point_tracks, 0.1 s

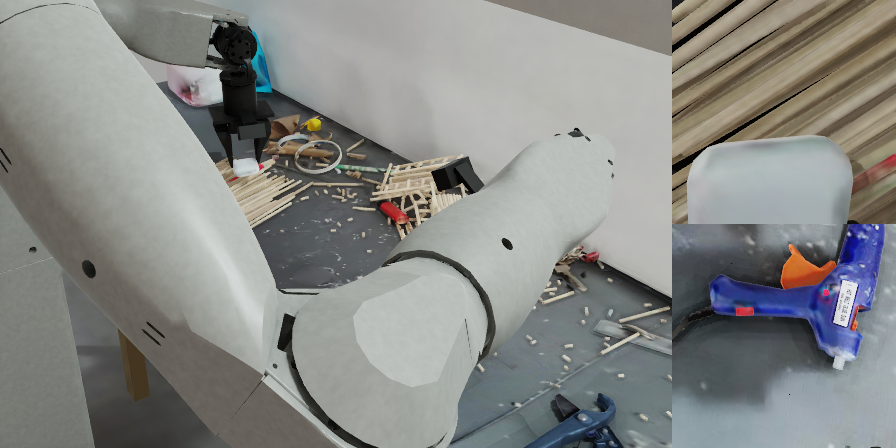R 148 58 998, -40 51 76, 71 -35 61, 46. L -161 -116 1498, 1 87 50, -96 16 -25, 45. Camera 703, 0 -87 -49
0: (520.6, 221.0, 0.907)
1: (444.7, 284.7, 0.978)
2: (479.5, 262.9, 1.018)
10: (239.6, 93.7, 1.438)
11: (226.0, 160.7, 1.490)
12: (262.3, 155.7, 1.506)

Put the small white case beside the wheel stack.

0: (518.7, 223.8, 0.908)
1: (442.9, 287.4, 0.978)
2: (477.8, 265.2, 1.019)
10: (236.3, 101.5, 1.418)
11: (223.7, 168.7, 1.470)
12: (256.8, 164.6, 1.484)
